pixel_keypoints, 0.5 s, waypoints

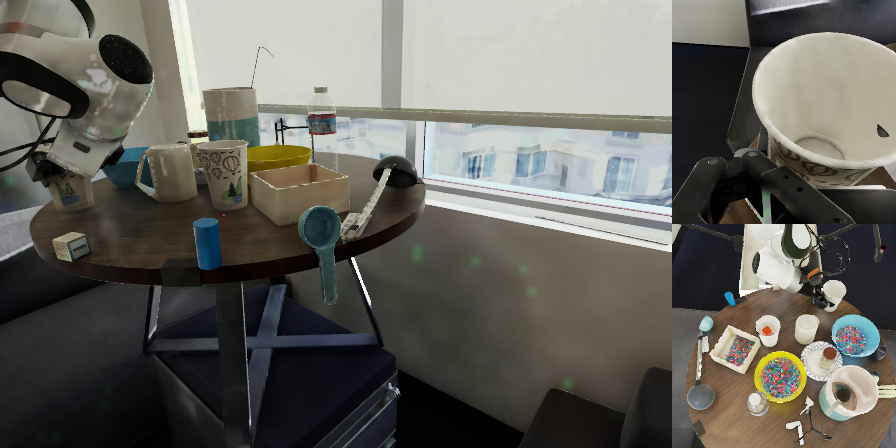R -495 -88 740, -67 35 66, 58 -32 75, 75. Camera 234, -3 -93 -36

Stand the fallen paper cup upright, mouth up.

R249381497216433519249423478
